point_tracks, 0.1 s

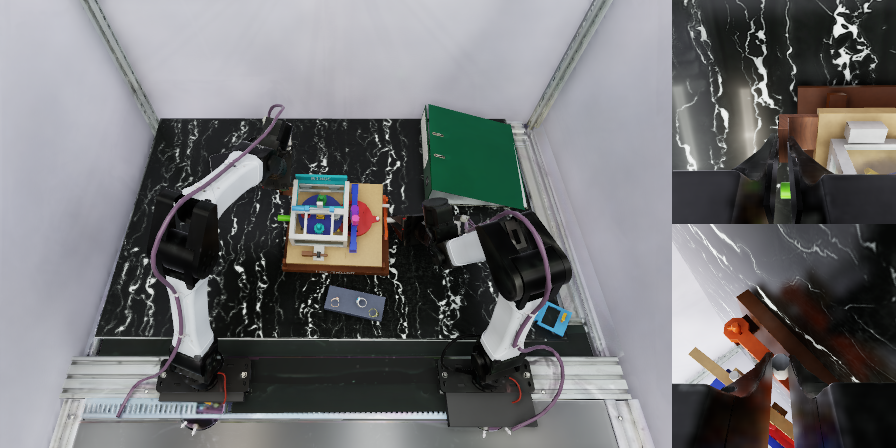R 160 -10 1093, -25 -29 92, 1 95 31, 13. L -143 -102 1073, 3 -4 100, 100 4 -3, 8. Camera 968, -1 -51 -86
0: (416.1, 234.8, 0.982)
1: (396.8, 214.4, 1.088)
2: (396.4, 226.2, 1.098)
10: (272.3, 181.9, 0.953)
11: (286.2, 184.8, 1.073)
12: (275.5, 184.5, 1.073)

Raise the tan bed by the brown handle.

0: (416.0, 234.8, 0.982)
1: (396.7, 216.7, 1.090)
2: (396.5, 223.9, 1.096)
10: (268.5, 185.6, 0.905)
11: (282.0, 180.2, 1.022)
12: (273.9, 180.0, 1.023)
